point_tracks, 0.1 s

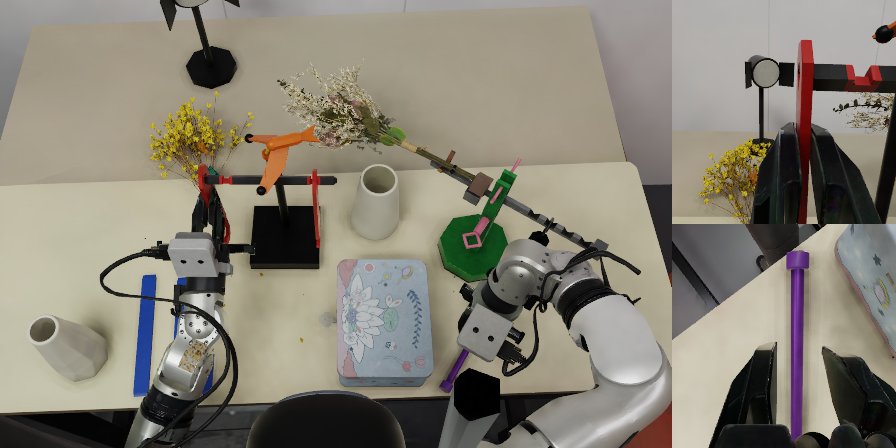R 192 166 818, -17 69 71, -84 -48 26, 25. L -165 -38 759, -1 -98 21, 100 -2 -2, 5. Camera 864, -1 -46 -89
0: (504.8, 290.2, 0.733)
1: (486.9, 350.5, 0.812)
2: (458.2, 333.6, 0.824)
10: (205.7, 286.9, 0.734)
11: (218.5, 194.6, 0.759)
12: (199.5, 194.9, 0.759)

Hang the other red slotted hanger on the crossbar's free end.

0: (504.7, 290.2, 0.733)
1: (486.5, 350.3, 0.813)
2: (458.4, 333.8, 0.824)
10: (213.9, 287.5, 0.735)
11: (224.9, 195.4, 0.760)
12: (209.6, 195.5, 0.760)
